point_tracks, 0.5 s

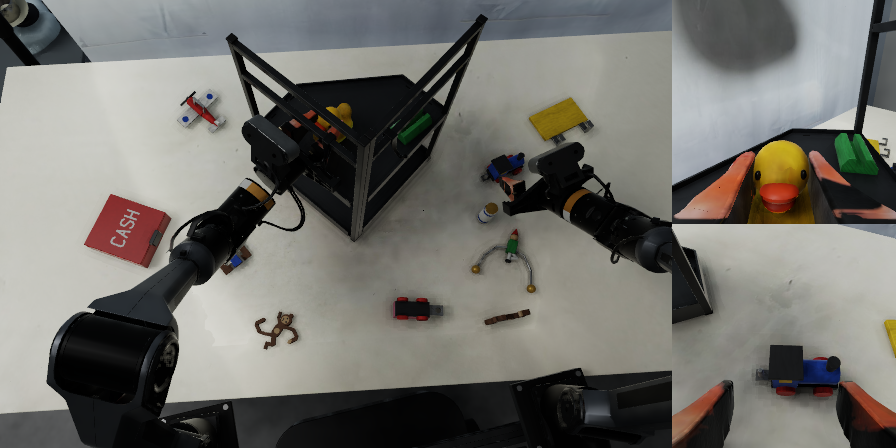R 333 -89 855, -31 -44 84, 91 -40 13, 69. L -15 -155 726, 66 -71 24, 75 62 -22, 33. Camera 874, -1 -31 -95
0: (570.5, 201.0, 0.754)
1: (500.4, 184.2, 0.849)
2: (542.7, 164.8, 0.860)
10: (272.1, 176.6, 0.697)
11: (339.4, 132.1, 0.721)
12: (313.5, 112.3, 0.732)

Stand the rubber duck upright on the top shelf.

0: (570.4, 201.0, 0.753)
1: (505.9, 181.7, 0.850)
2: (537.2, 167.4, 0.859)
10: (273.3, 179.9, 0.710)
11: (336.9, 133.9, 0.734)
12: (316.6, 118.4, 0.743)
